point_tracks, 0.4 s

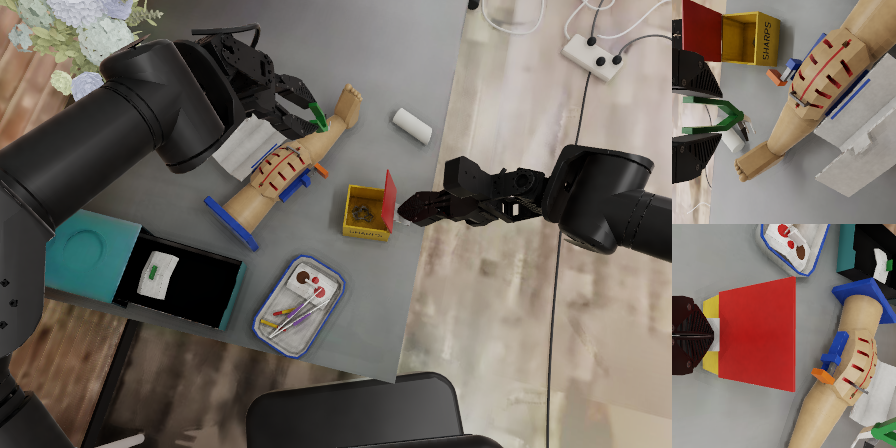R 134 -23 880, -64 13 76, 15 -95 29, 0. L -47 -178 771, 51 10 85, -5 -99 14, 35. Camera 901, 0 -29 -96
0: (461.0, 201.0, 0.789)
1: (406.8, 216.9, 0.877)
2: (407.9, 206.9, 0.883)
10: (259.8, 91.1, 0.669)
11: (306.7, 99.9, 0.775)
12: (308.0, 131.6, 0.767)

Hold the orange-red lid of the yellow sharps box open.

0: (460.9, 201.6, 0.790)
1: (407.0, 217.8, 0.878)
2: (408.0, 207.8, 0.884)
10: (234.7, 98.8, 0.656)
11: (285.6, 113.9, 0.763)
12: (273.4, 144.4, 0.763)
